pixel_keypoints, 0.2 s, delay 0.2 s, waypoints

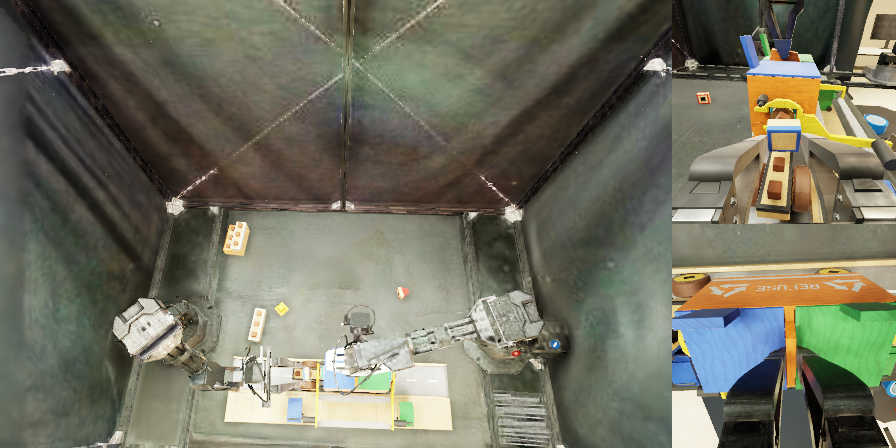R 53 367 1008, 0 43 90, 100 3 -2, 7. L -93 403 1058, 99 0 11, 5 89 -46, 30. Camera 1240, 0 -44 -90

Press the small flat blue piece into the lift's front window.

R522707495511715496528715495 L420727501465730508465718495
